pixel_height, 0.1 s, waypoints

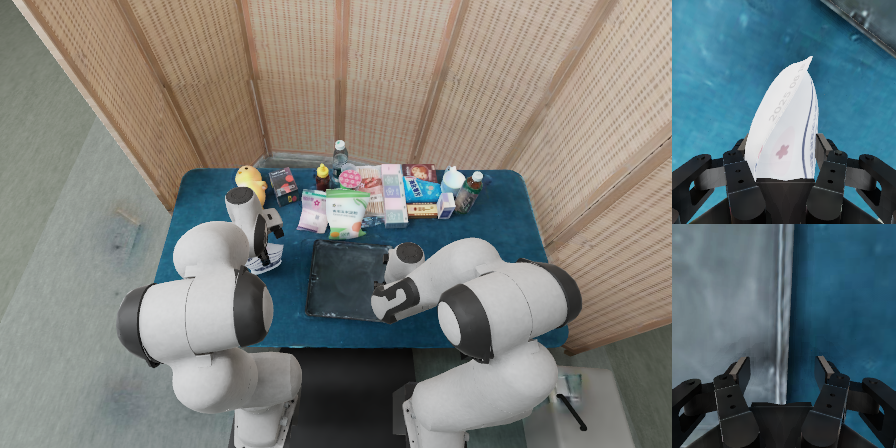R 200 1166 406, 0 100 0, 100 0 -6, 58. L -233 1071 509, 1 100 -3, 47 -3 -88, 53. Camera 1193, 1 86 51, 100 -1 0

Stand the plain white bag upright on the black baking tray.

R391294029501502500503 L262255122500500500460
